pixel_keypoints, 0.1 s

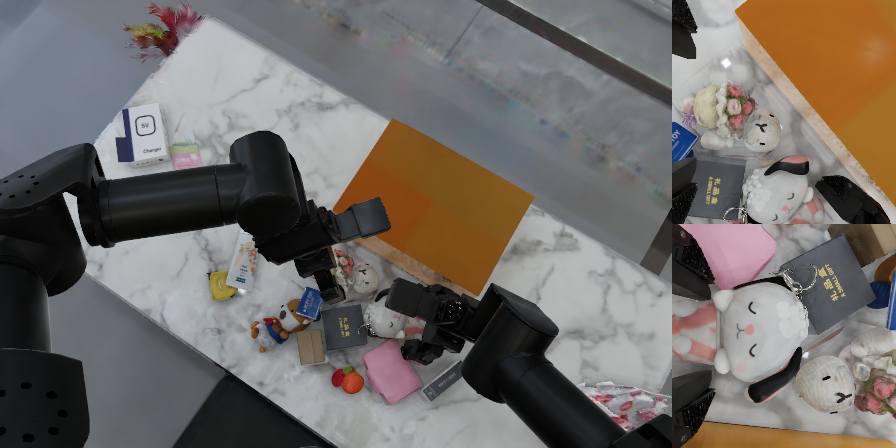R 140 184 1095, -29 17 94, 35 -90 27, 63. L -11 64 1033, 20 22 96, 30 92 -27, 82. Camera 1122, 0 -28 -96

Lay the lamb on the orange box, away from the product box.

R607651501570678503583625500 L478537500502597500485515500
